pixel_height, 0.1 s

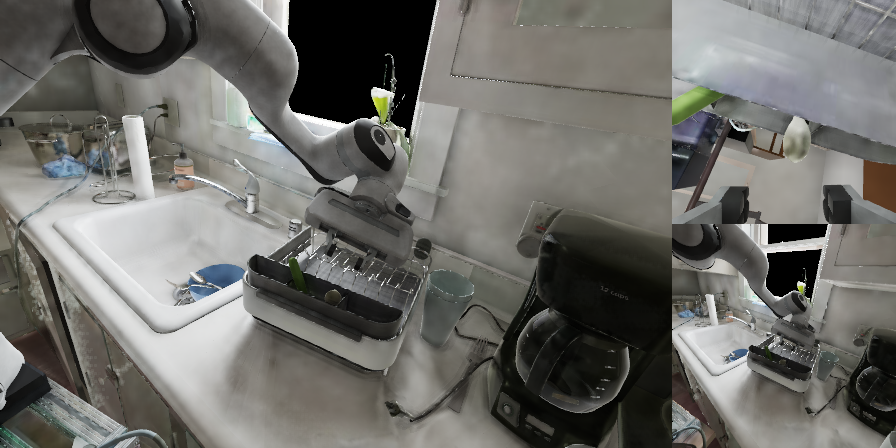R 50 291 485, -34 44 -83, 93 26 -24, 42. Camera 496, 5 43 90, 99 -12 0

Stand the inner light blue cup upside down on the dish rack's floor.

R352243230516508481499
